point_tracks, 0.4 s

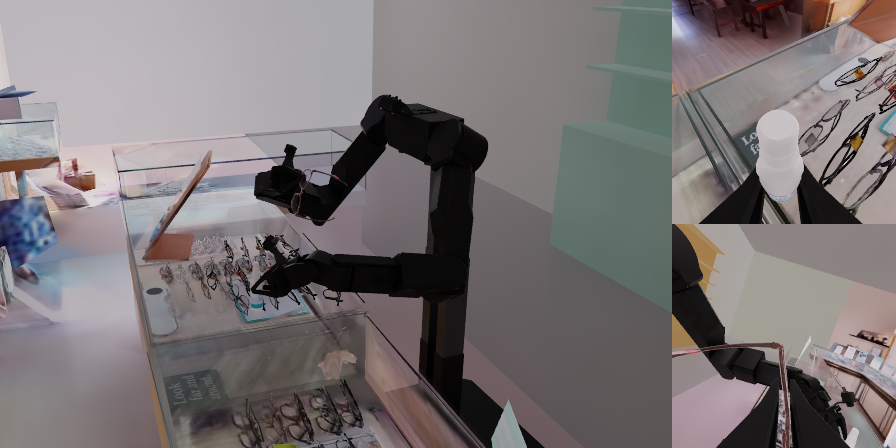R -93 -126 1871, 54 -3 -84, -83 -17 -53, 8. L -190 154 1666, -84 34 43, 34 -31 89, 23. Base. Camera 1010, 0 -94 -34
0: (281.0, 181.6, 1.971)
1: (306.2, 179.0, 1.878)
2: (297.3, 176.9, 1.863)
10: (298.0, 272.3, 1.614)
11: (261.8, 284.0, 1.685)
12: (254.0, 290.9, 1.647)
base: (0.000, 0.000, 0.000)

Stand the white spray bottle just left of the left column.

0: (281.0, 181.7, 1.971)
1: (304.9, 178.8, 1.876)
2: (298.6, 177.3, 1.865)
10: (296.7, 279.8, 1.615)
11: (259.9, 291.7, 1.683)
12: (253.3, 297.8, 1.651)
base: (0.000, 0.000, -0.001)
